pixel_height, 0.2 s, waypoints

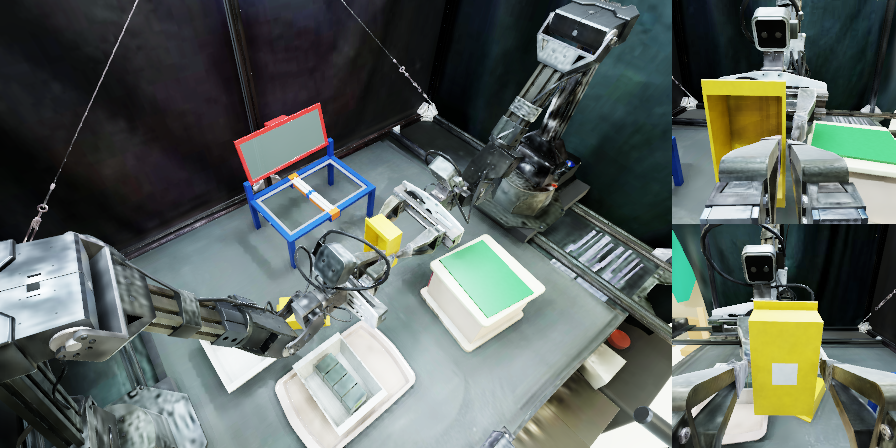R 88 498 388, -81 0 -59, -59 0 81, 63. L 79 501 348, 76 0 65, 65 -2 -76, 2. Camera 681, 0 76 65, 100 0 0

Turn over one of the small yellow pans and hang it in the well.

R398234182500500500501 L383261181501501501498
